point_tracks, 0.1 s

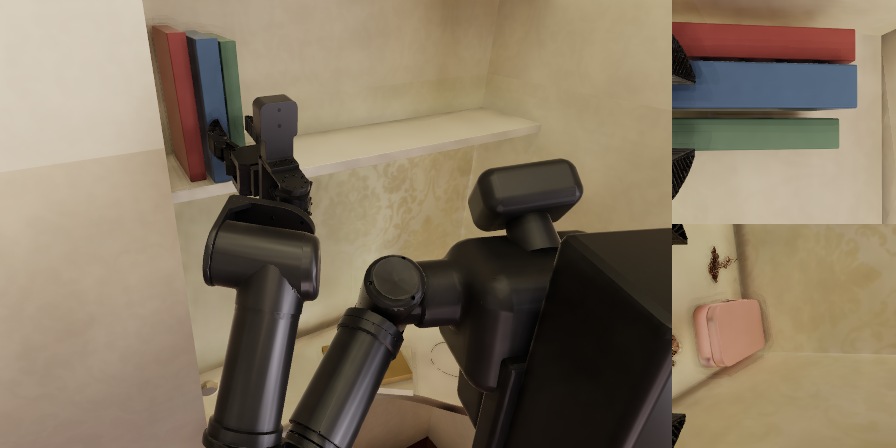R 487 230 1091, -27 -19 94, 96 -11 25, 105. L -167 -158 722, -46 -60 66, 88 -22 41, 43. Camera 914, 0 -88 -48
0: (569.8, 337.8, 0.977)
1: (510.7, 321.0, 1.075)
2: (553.7, 312.8, 1.106)
10: (259.2, 164.8, 0.643)
11: (252.4, 124.8, 0.735)
12: (214.6, 130.0, 0.709)

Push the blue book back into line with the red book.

10: (257.5, 163.6, 0.652)
11: (251.3, 124.4, 0.745)
12: (213.9, 129.5, 0.718)
